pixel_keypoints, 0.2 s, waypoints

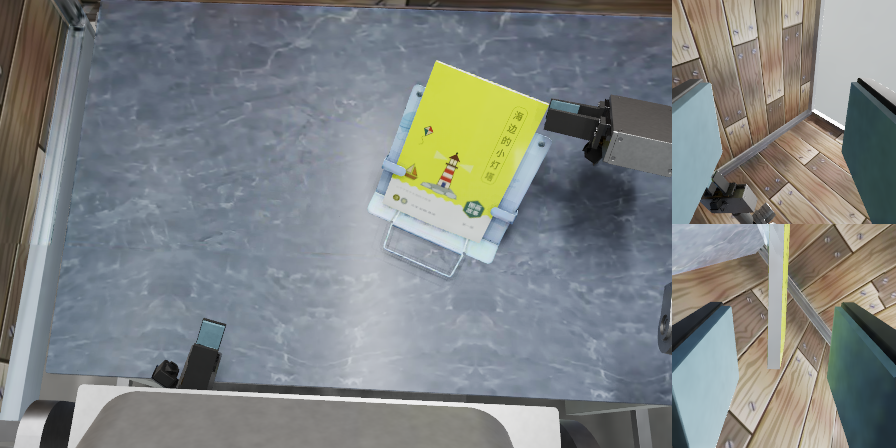R 306 -150 865, -94 -26 23, -33 47 -82, 33. L -159 147 775, 32 -87 -39, -1 41 -91, 46. Camera 957, 0 -33 -94

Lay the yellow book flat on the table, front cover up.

R799364503710328501708344506 L352784499368698502377655497
